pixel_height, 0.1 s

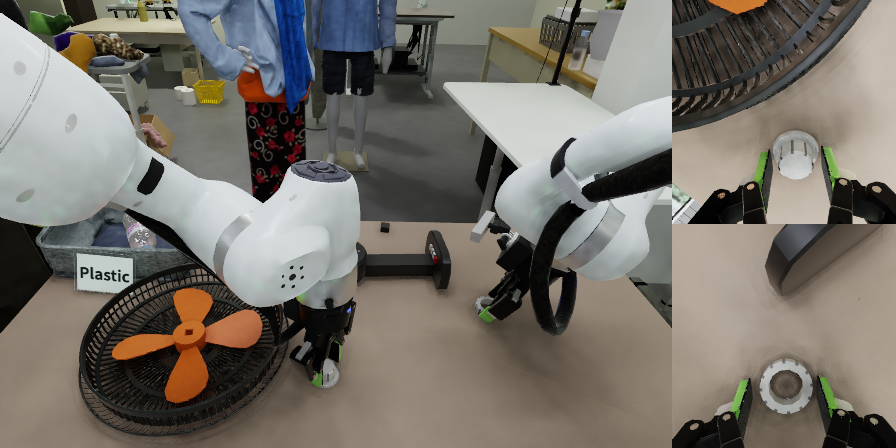R 301 555 557, -31 93 21, 54 0 84, 63. L -8 548 413, 0 100 0, 54 0 84, 49. Camera 570, 1 56 83, 100 -2 0

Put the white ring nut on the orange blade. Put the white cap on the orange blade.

R491306015500500500458 L325366022500500500459
